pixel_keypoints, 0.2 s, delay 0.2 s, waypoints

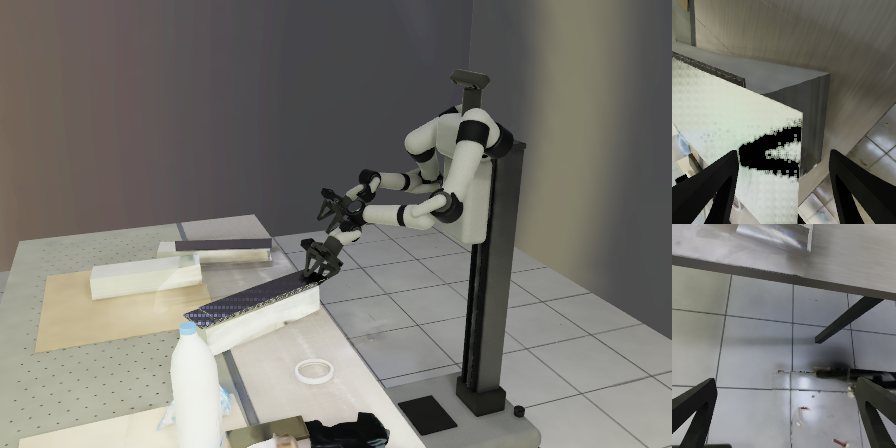R -41 1 2269, -73 68 11, -37 -51 78, 89. L -70 161 1870, -52 82 -22, 51 51 70, 56. Base. Camera 868, 0 -94 -34

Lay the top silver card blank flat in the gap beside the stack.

R513467500494511502484490498 L498524498474571481471565502 B500500500
